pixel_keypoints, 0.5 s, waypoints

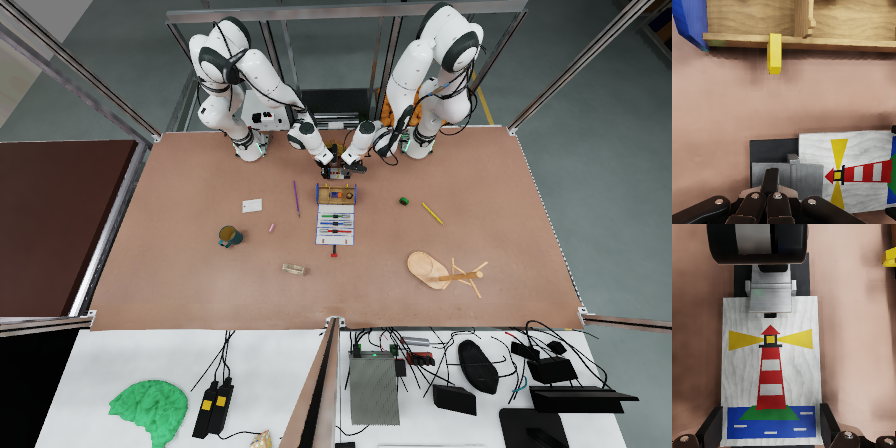R -44 -311 1204, 26 33 91, -4 94 -33, 73. L 73 -310 1186, -19 32 93, -98 -10 -17, 0. Camera 1039, -2 -33 -94

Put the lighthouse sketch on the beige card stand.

R481406500488417498487432503 L517405503510423503514424503
